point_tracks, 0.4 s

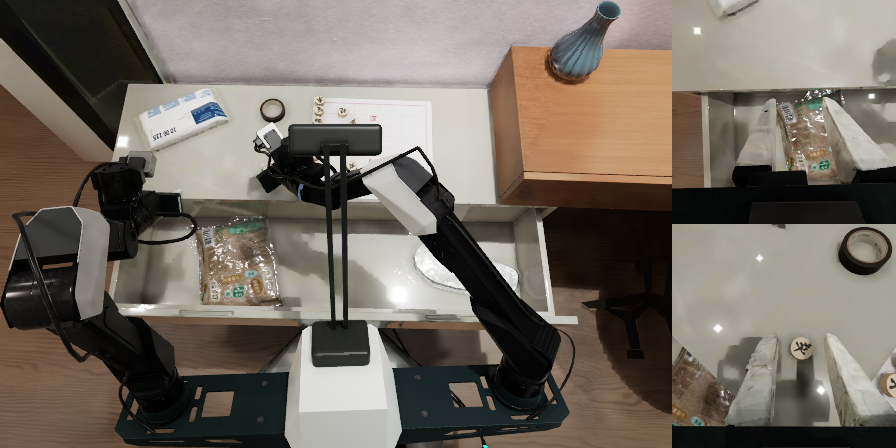R -148 -149 996, -50 -41 76, 79 -59 20, 40. L -347 -63 888, 2 -36 93, 100 2 -2, 40. Camera 1230, -1 -32 -95
0: (293.7, 176.5, 0.905)
1: (261.2, 166.8, 0.991)
2: (282.4, 152.3, 1.002)
10: (142.0, 213.3, 0.776)
11: (182.2, 193.7, 0.888)
12: (153.2, 193.1, 0.889)

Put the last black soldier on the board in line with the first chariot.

0: (294.7, 178.4, 0.920)
1: (262.5, 168.8, 1.005)
2: (283.5, 154.3, 1.017)
10: (141.9, 213.3, 0.776)
11: (182.4, 193.8, 0.888)
12: (153.1, 193.1, 0.889)
